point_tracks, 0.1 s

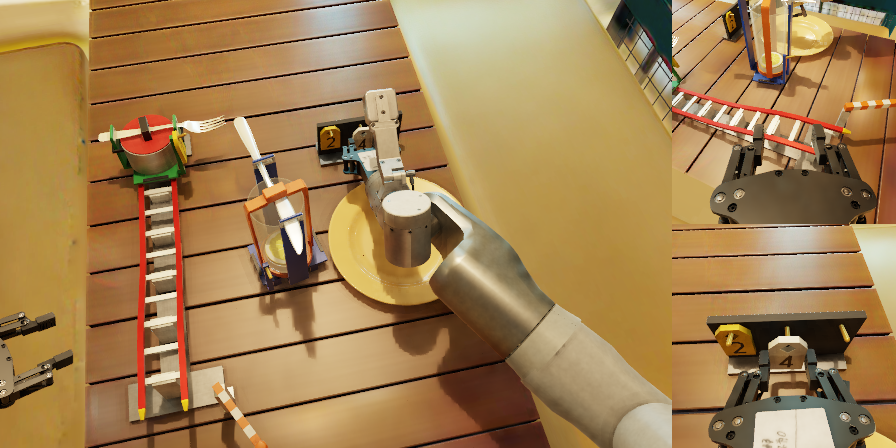R 45 -125 924, -17 -53 83, 98 -17 9, 31. L -306 126 616, 76 -28 59, 58 71 -40, 43. Camera 809, 0 -50 -87
0: (382.3, 180.8, 0.824)
1: (348.8, 147.7, 0.921)
2: (380.2, 142.8, 0.926)
10: (-85.9, 393.9, 0.545)
11: (59.5, 366.7, 0.604)
12: (37.2, 319.8, 0.629)

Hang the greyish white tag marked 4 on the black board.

0: (381.5, 178.9, 0.828)
1: (350.2, 145.8, 0.926)
2: (377.7, 141.4, 0.930)
10: (-85.6, 393.8, 0.546)
11: (59.8, 366.9, 0.604)
12: (37.3, 319.6, 0.629)
